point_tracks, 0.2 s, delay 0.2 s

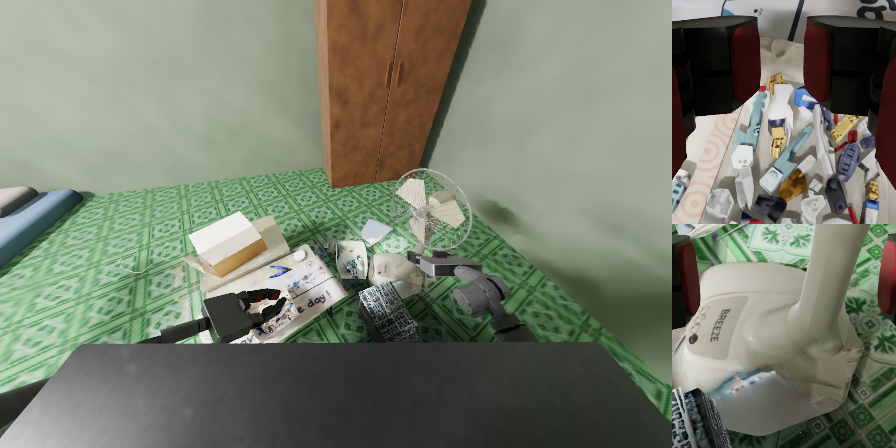R 431 153 936, 3 -3 100, 100 -1 -3, 106. L -253 338 856, 62 2 78, 67 50 -54, 33. Base. Camera 923, -1 -71 -70
0: (434.3, 260.0, 0.816)
1: (409.7, 254.8, 0.938)
2: (435.4, 254.7, 0.934)
10: (255.3, 306.6, 0.762)
11: (283.5, 302.4, 0.842)
12: (277.6, 294.1, 0.871)
base: (0.000, 0.000, 0.000)

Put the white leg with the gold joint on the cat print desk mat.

0: (434.2, 260.1, 0.816)
1: (409.7, 254.8, 0.938)
2: (435.3, 254.7, 0.934)
10: (257.6, 308.6, 0.775)
11: (287.2, 306.9, 0.846)
12: (277.1, 292.9, 0.894)
